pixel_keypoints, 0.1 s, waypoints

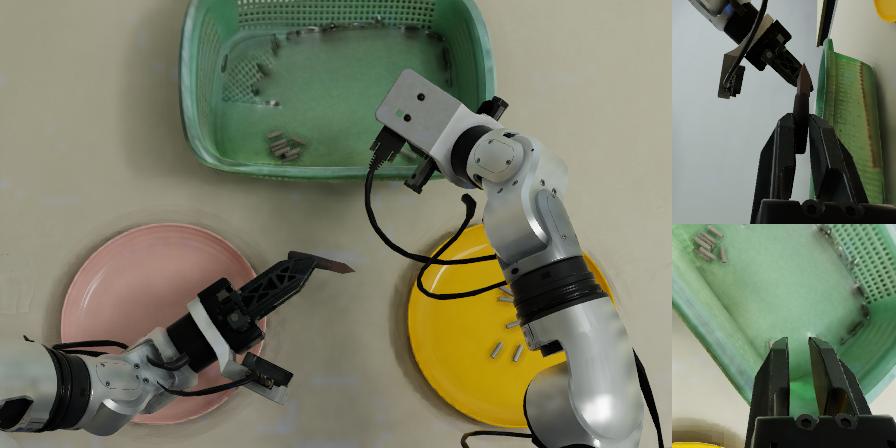R 75 -92 894, -41 -32 85, 55 -84 -5, 14. L -28 38 848, 82 -56 8, 4 20 98, 11. Camera 927, 0 -30 -95

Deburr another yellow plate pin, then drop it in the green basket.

R651403499569379499591326499 L356679500470567494469561506
